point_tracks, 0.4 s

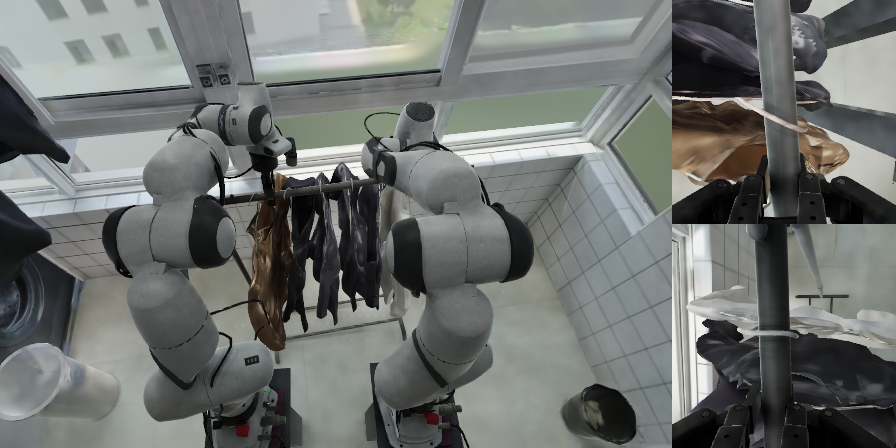R 190 -148 1233, -1 33 94, 18 93 -33, 24. L -195 -73 1182, 6 80 60, 15 59 -80, 24. Camera 2300, 0 -51 -86
0: (402.7, 158.7, 1.120)
1: (394.5, 171.2, 1.240)
2: (397.6, 183.5, 1.226)
10: (265.2, 164.6, 1.110)
11: (272.0, 203.7, 1.165)
12: (271.7, 196.0, 1.200)

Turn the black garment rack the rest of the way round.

0: (399.8, 163.3, 1.132)
1: (392.8, 179.4, 1.247)
2: (394.2, 185.0, 1.240)
10: (263.7, 167.4, 1.121)
11: (270.7, 203.9, 1.185)
12: (270.5, 200.3, 1.201)
